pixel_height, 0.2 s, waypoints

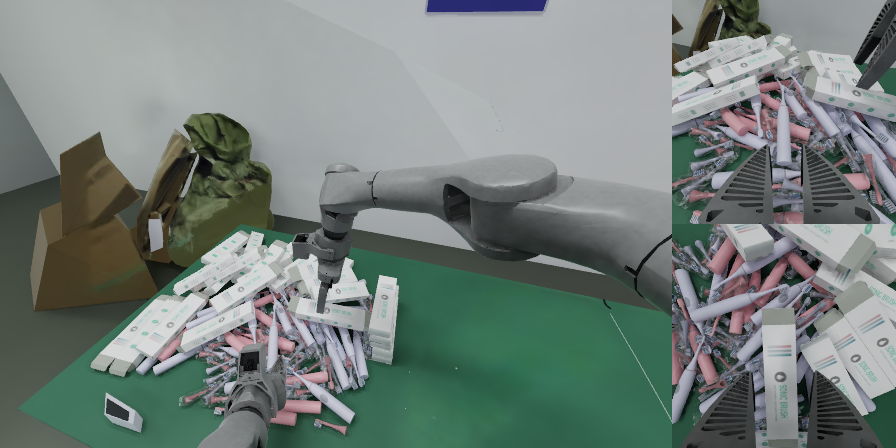R -34 588 536, -13 99 9, 17 -6 98, 77. L -159 633 370, -9 63 77, 99 -1 13, 40. Base. Camera 733, 0 54 84, 100 0 0

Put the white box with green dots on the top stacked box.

R322297143500498499501 L269363100500499500502 B500500500
